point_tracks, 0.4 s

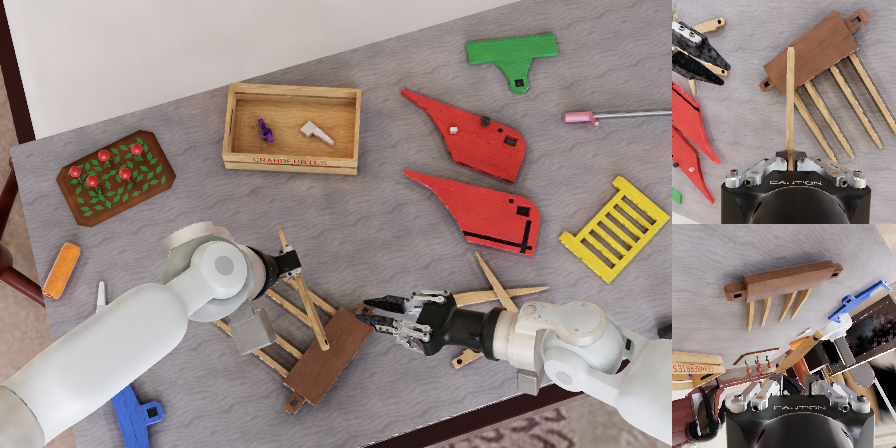R 43 118 1230, -89 -12 45, -41 67 -62, 27. L -61 63 1274, 28 1 96, -88 40 25, 7. Camera 1458, 0 -33 -95
0: (450.1, 325.4, 1.176)
1: (373.9, 298.0, 1.245)
2: (360.6, 323.1, 1.216)
10: (262.7, 271.9, 1.159)
11: (284.7, 272.2, 1.277)
12: (301.5, 264.8, 1.270)

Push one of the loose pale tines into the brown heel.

0: (443.8, 314.3, 1.190)
1: (365.1, 296.8, 1.255)
2: (357.8, 328.0, 1.232)
10: (246.8, 270.3, 1.190)
11: (260.4, 281.0, 1.309)
12: (271.6, 272.9, 1.308)
